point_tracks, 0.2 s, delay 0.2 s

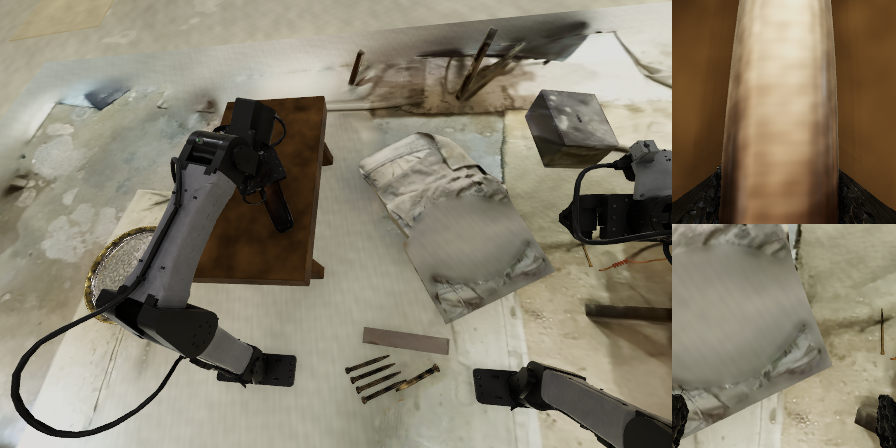R 434 -10 456, 12 -2 99, 99 1 -12, 94. L -167 -112 639, -10 -6 99, 90 -43 6, 49. Camera 765, -13 -43 -89
0: (676.1, 218.0, 0.337)
1: (558.8, 217.9, 0.463)
2: (634.7, 218.5, 0.449)
10: (254.2, 168.9, 0.520)
11: (278.0, 169.8, 0.642)
12: (250.9, 182.3, 0.637)

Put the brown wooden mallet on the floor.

10: (250.9, 164.6, 0.506)
11: (272.1, 168.3, 0.627)
12: (251.9, 177.5, 0.624)
